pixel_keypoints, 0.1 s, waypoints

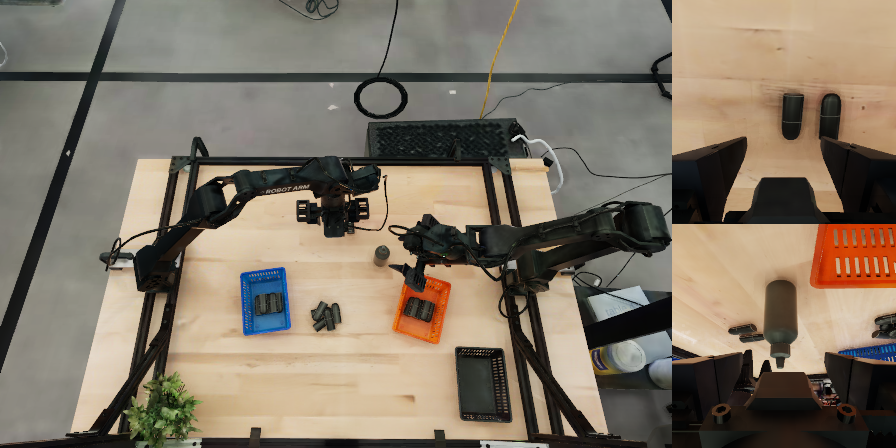R 152 70 987, -69 6 72, -33 86 -39, 69. L -8 -7 1078, 0 41 91, 100 -3 2, 63. Camera 1031, 0 -41 -91

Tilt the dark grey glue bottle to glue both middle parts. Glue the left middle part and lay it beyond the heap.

R604541506566516506555569504 L499464506515495505481496506
